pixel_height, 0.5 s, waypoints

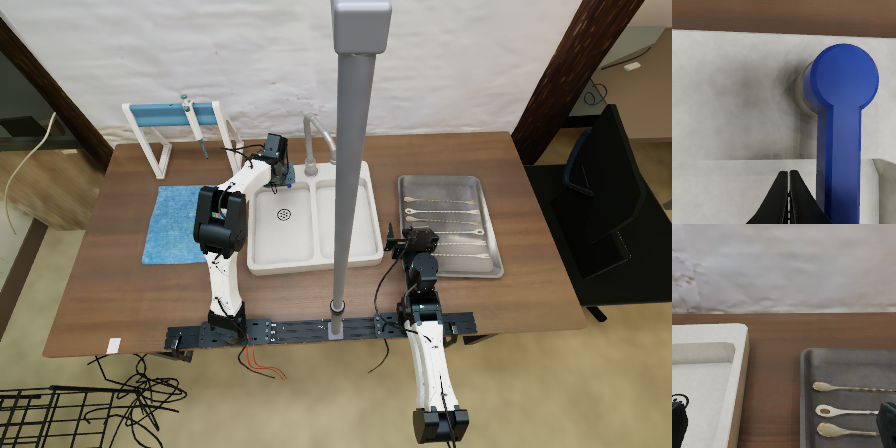R 211 817 435, -3 11 99, 100 1 2, 95. L -171 907 666, 5 88 47, 99 -11 10, 3. Camera 999, 1 88 48, 100 -1 0

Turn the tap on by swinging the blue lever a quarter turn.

R407227182 L288180096499499500499
